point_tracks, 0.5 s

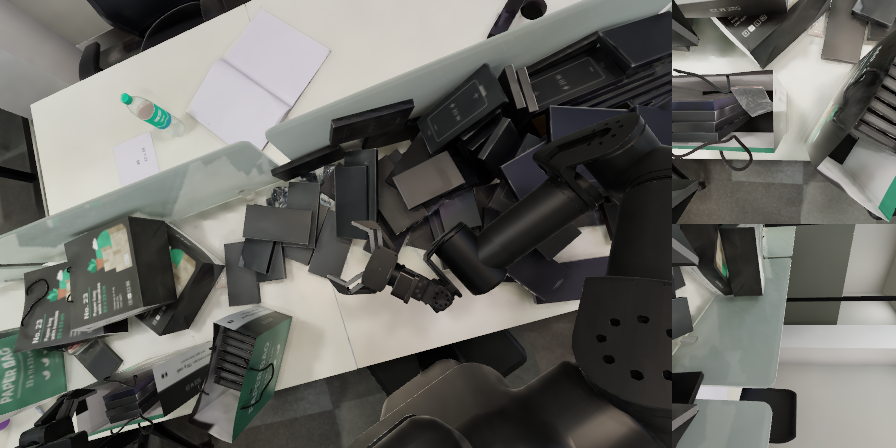R -3 44 606, -89 -41 20, 42 -91 1, 106. L -473 393 623, 19 10 98, 30 94 -16, 104. Camera 877, -18 -9 -98
0: (391.0, 273.2, 0.582)
1: (321.2, 275.3, 0.606)
2: (347.9, 217.2, 0.607)
10: (33.9, 455.8, 0.506)
11: (107.7, 450.5, 0.614)
12: (96.9, 386.9, 0.633)

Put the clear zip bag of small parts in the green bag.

0: (391.0, 273.2, 0.582)
1: (321.1, 275.5, 0.606)
2: (348.0, 217.1, 0.607)
10: (19.4, 463.5, 0.488)
11: (98.0, 456.4, 0.597)
12: (86.2, 389.9, 0.615)
